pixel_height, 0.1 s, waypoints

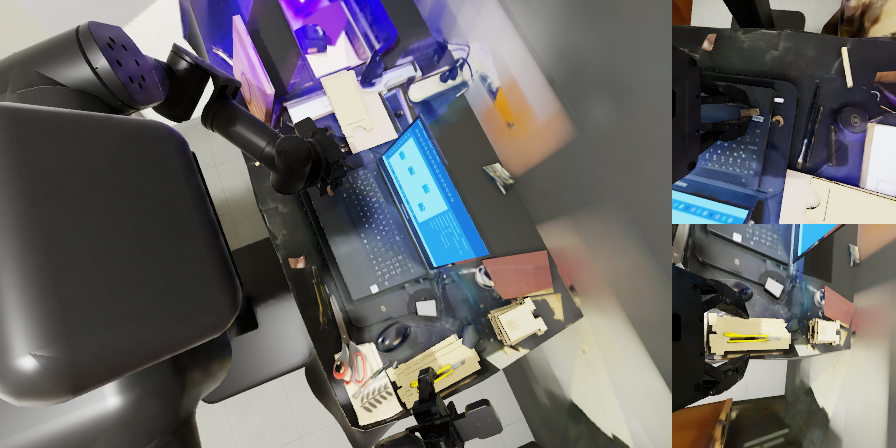R 253 831 -205, 40 89 21, 46 0 -89, 70. L -21 889 317, 0 100 0, 86 0 51, 15. Camera 944, 0 97 23, 100 0 0

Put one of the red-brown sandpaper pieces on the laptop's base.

R441387113500500500501 L331193046500501500485
